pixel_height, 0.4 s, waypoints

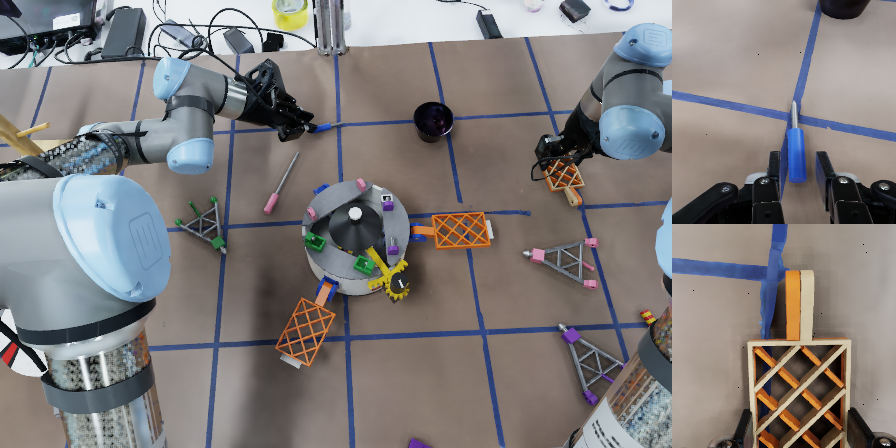R 436 791 498, 0 100 0, -99 0 -14, 65. L -91 765 602, 71 67 20, 27 0 -96, 28. Camera 803, -4 91 42, 100 4 0

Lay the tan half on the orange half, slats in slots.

R559164012500500500515 L309122038500500500499
